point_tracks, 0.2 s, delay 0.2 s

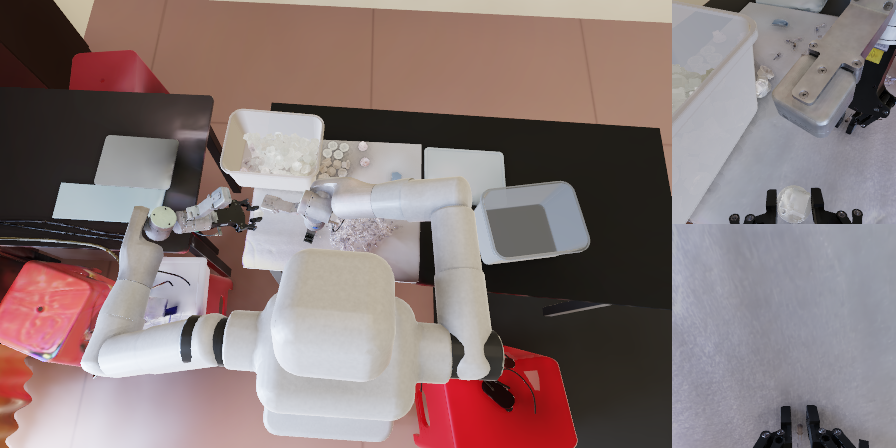R -72 27 1256, -11 27 96, 34 -89 29, 13. L -229 -28 1192, 80 -11 59, 33 90 -28, 28. Camera 1219, 2 -30 -95
0: (314.4, 222.2, 1.141)
1: (309.9, 238.1, 1.251)
2: (313.8, 228.2, 1.260)
10: (213.7, 218.6, 1.121)
11: (257.3, 221.7, 1.185)
12: (252.6, 206.6, 1.199)

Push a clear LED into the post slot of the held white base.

0: (315.2, 222.8, 1.144)
1: (310.8, 238.2, 1.254)
2: (314.4, 229.1, 1.263)
10: (213.7, 218.6, 1.121)
11: (256.5, 219.1, 1.187)
12: (253.4, 209.1, 1.196)
